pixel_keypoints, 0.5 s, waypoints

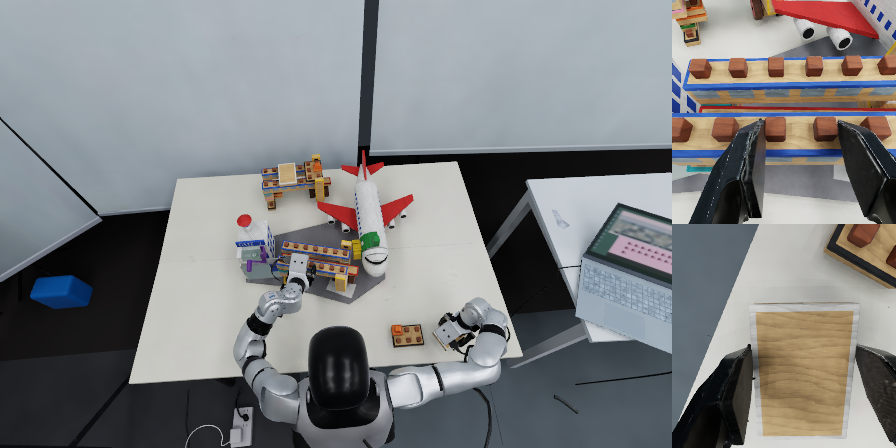R 344 341 1076, -20 62 76, -52 -73 45, 63. L -92 125 1083, 17 -45 88, 98 15 -11, 45. Camera 1153, -2 -52 -85

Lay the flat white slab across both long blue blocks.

R630641500619680503604650498 L460597502478563502462559500
